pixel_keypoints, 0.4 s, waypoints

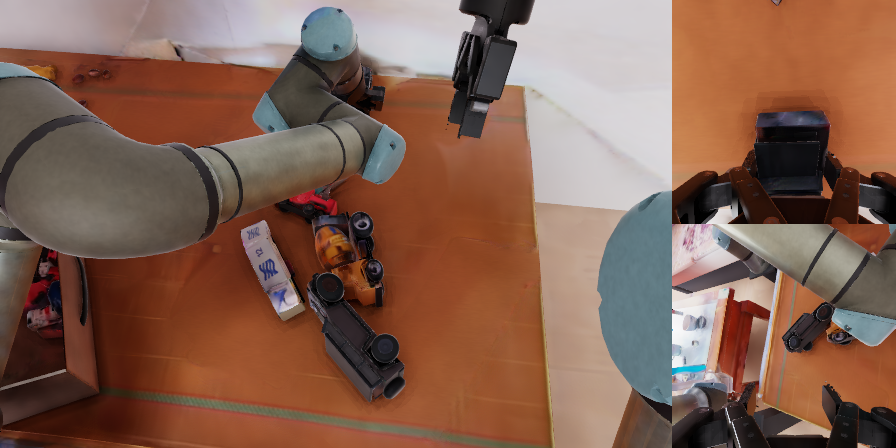R 146 -115 659, -19 92 35, 0 -36 93, 65. L 27 -222 1105, 12 14 98, -98 -13 14, 65. Camera 856, -5 -52 -85

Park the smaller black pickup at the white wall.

R657187500 L507293501488324502540332500
